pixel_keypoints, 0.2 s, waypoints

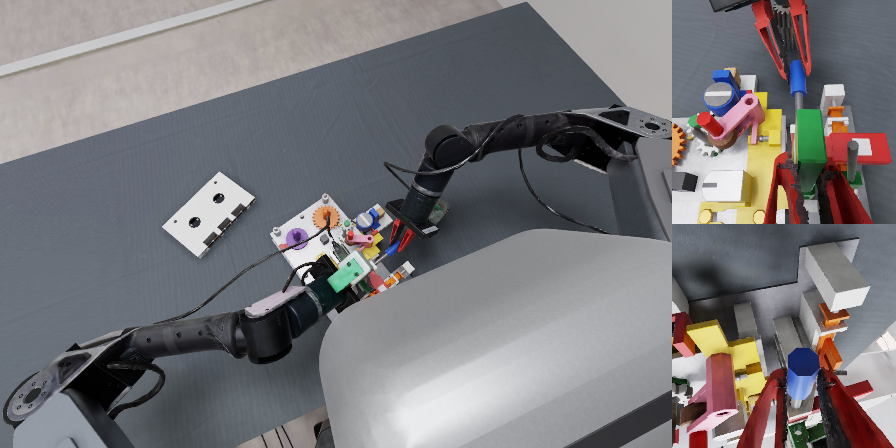R 130 46 704, -26 77 59, 59 60 -53, 14. L 40 92 623, 60 -24 76, 60 76 -23, 11. Camera 773, 0 -38 -93

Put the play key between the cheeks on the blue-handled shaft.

R583465501555525498564537503 L478615516523579508517566504
